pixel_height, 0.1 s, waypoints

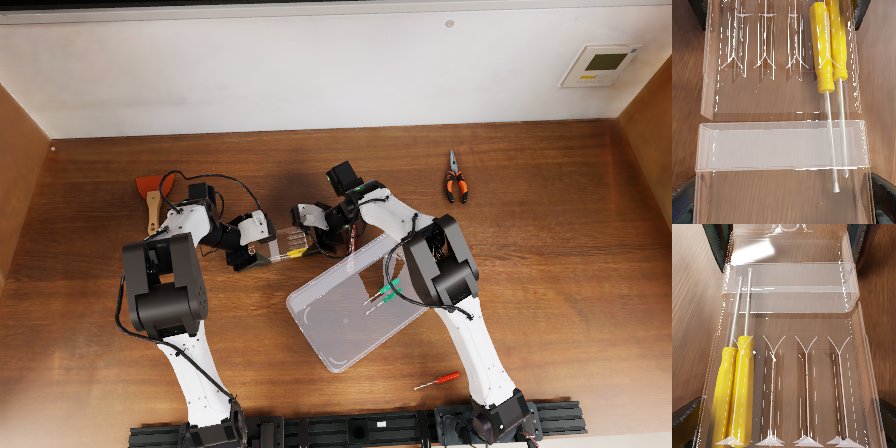R -71 925 418, -74 65 -19, -24 1 97, 75. L -166 925 396, 60 79 11, 22 -2 -98, 75. Camera 940, 1 89 45, 100 -1 0

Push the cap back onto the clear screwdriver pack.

R302241015500500500486 L275246013499501498485
